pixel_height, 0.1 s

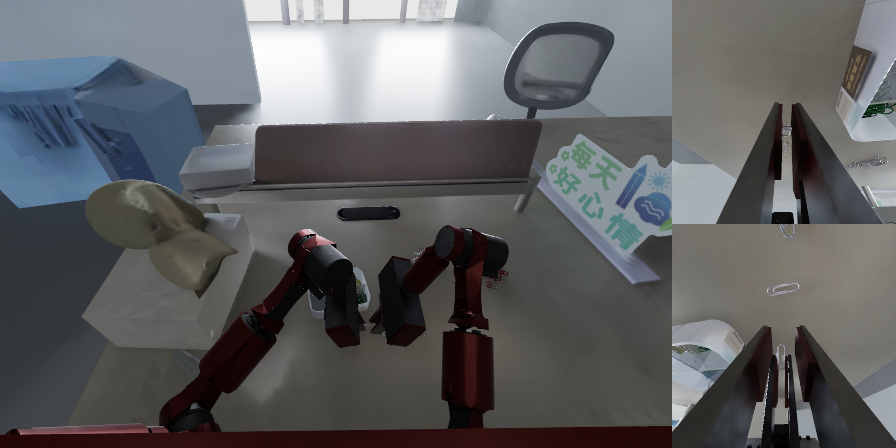R 86 665 348, -34 94 -1, 1 0 -100, 19. L 45 669 350, 34 94 1, -1 0 100, 7. Base. Head 0 45. Camera 717, -1 71 71, 100 1 0

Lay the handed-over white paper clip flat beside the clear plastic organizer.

R379324055500500500511 L358326044500500501496 B500500500
